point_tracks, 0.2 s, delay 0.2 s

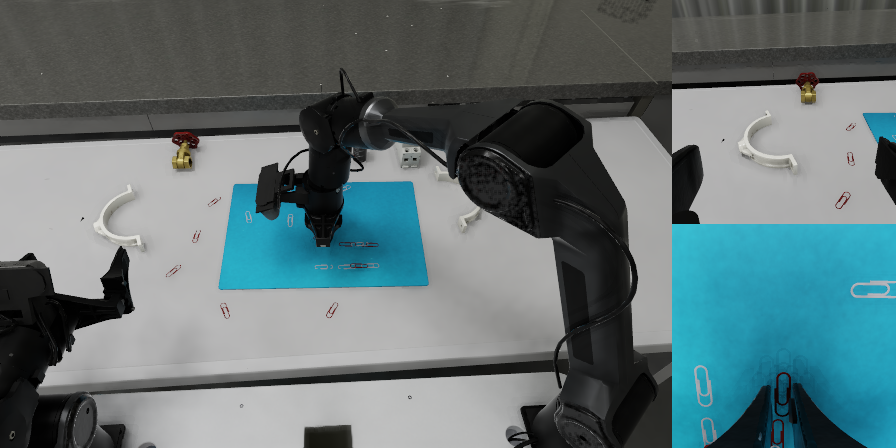R -20 16 730, 0 64 77, -1 -77 64, 8. L -312 47 545, -8 -63 78, 100 -4 7, 100. Camera 596, 0 -64 -76
0: (322.0, 180.3, 0.638)
1: (323.3, 240.8, 0.721)
2: (323.4, 227.1, 0.739)
10: (31.6, 347.0, 0.452)
11: (127.2, 261.2, 0.550)
12: (23.3, 265.3, 0.541)

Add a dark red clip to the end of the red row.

0: (322.9, 185.7, 0.645)
1: (325.3, 244.2, 0.728)
2: (325.3, 234.6, 0.742)
10: (31.7, 346.9, 0.452)
11: (127.3, 261.1, 0.550)
12: (23.5, 265.3, 0.541)
